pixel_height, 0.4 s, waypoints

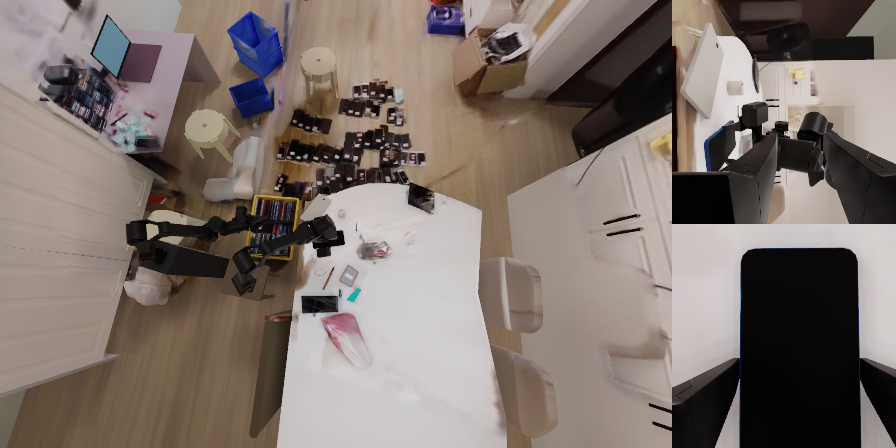R -32 1166 219, 37 93 6, 13 1 -99, 70. L -304 1032 283, 96 0 27, 0 -100 -1, 30. Camera 1182, 1 97 24, 100 -1 0

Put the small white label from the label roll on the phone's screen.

R328239015500500500515 L265219149500500500501
